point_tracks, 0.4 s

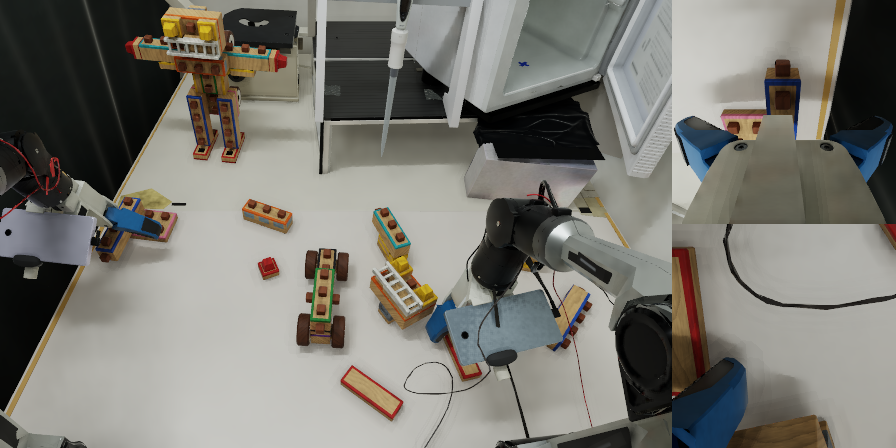R 195 179 773, -5 66 75, -97 15 -20, 54. L -404 13 847, -1 41 91, -99 -12 4, 53. Camera 705, 5 -66 -75
0: (473.6, 291.7, 0.683)
1: (473.9, 327.3, 0.780)
2: (432.9, 336.1, 0.765)
10: (81.6, 201.2, 0.737)
11: (94.6, 228.8, 0.848)
12: (133.5, 233.5, 0.845)

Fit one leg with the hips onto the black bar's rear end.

0: (473.6, 291.7, 0.683)
1: (462.4, 329.7, 0.776)
2: (444.8, 333.5, 0.769)
10: (81.6, 201.3, 0.737)
11: (105.8, 230.2, 0.847)
12: (122.3, 232.2, 0.846)
